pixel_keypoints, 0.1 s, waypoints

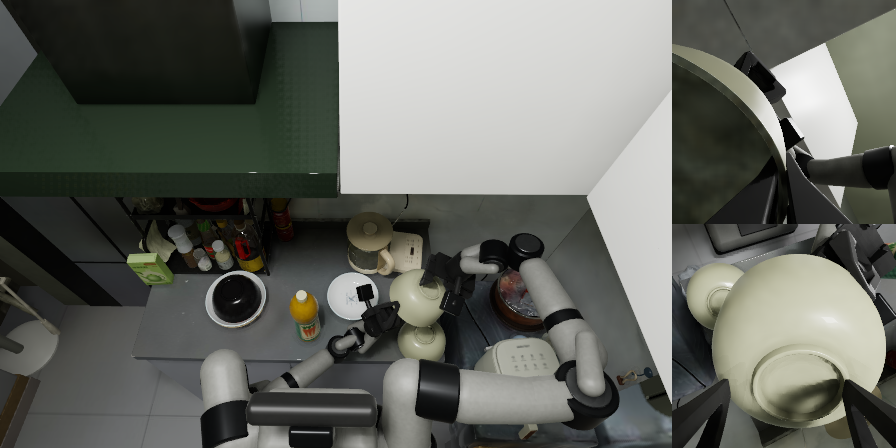R 245 157 1009, -33 54 77, -90 -42 -9, 71. L 155 204 1031, 40 -60 -69, -80 14 -58, 4. Camera 1290, -2 -56 -83

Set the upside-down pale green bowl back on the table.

R625561500614606502580583499 L539651500559621502563620498
